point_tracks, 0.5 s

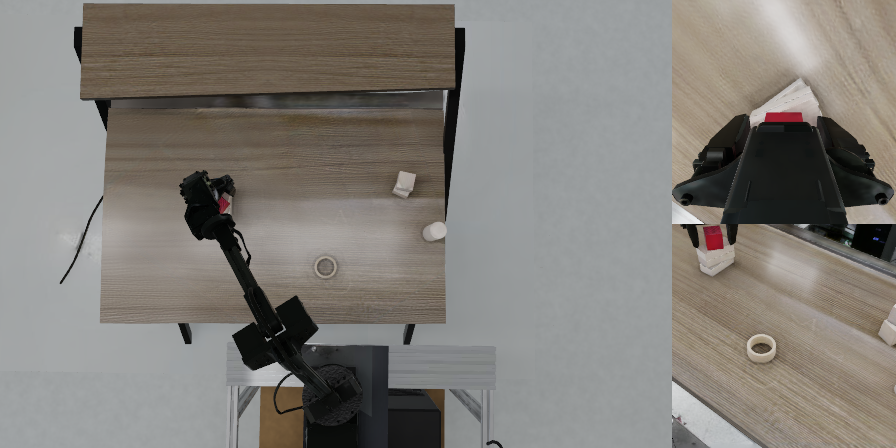R -212 -37 1095, 0 8 100, 61 -79 7, 55. Camera 1150, 0 -7 -100
0: (202.7, 194.6, 0.975)
1: (203.7, 220.2, 1.092)
2: (230.1, 186.8, 1.097)

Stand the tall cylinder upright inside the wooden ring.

0: (215.9, 192.4, 0.926)
1: (213.5, 217.6, 1.043)
2: (245.1, 185.8, 1.048)
